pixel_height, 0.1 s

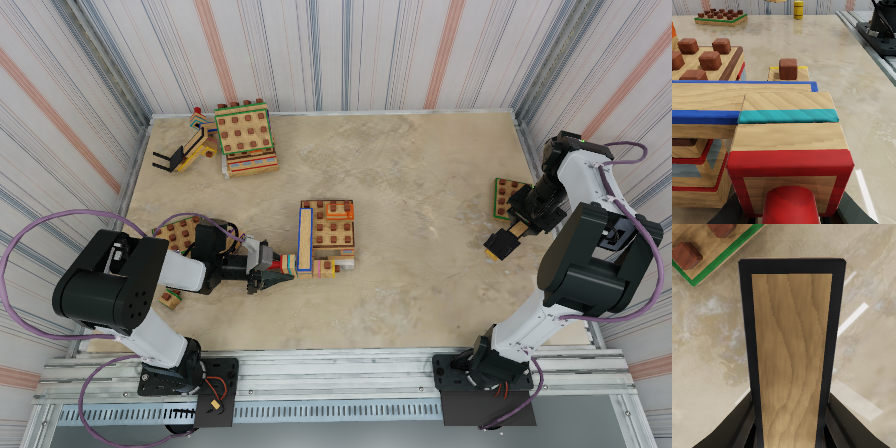R 411 746 411, 1 100 -2, 63 -2 -77, 31. L -112 782 325, 97 24 4, 4 -1 -100, 31. Camera 845, -1 87 49, 100 1 0

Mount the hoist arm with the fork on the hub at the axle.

R522216154500497501469 L289270063500500500469
